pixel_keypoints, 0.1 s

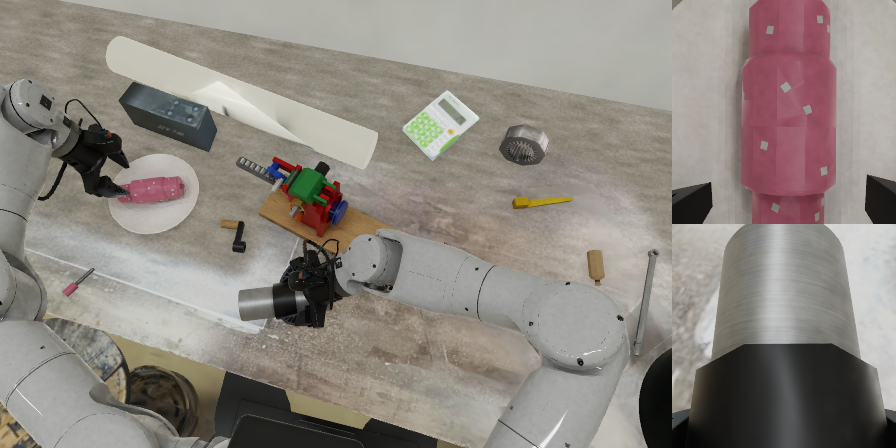R -94 152 941, -70 35 63, -12 -91 39, 68. L -447 -96 984, 26 33 91, 16 91 -38, 72. Camera 965, 0 -39 -92

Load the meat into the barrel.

R494587499455629508453595491 L254398516295467513296407515
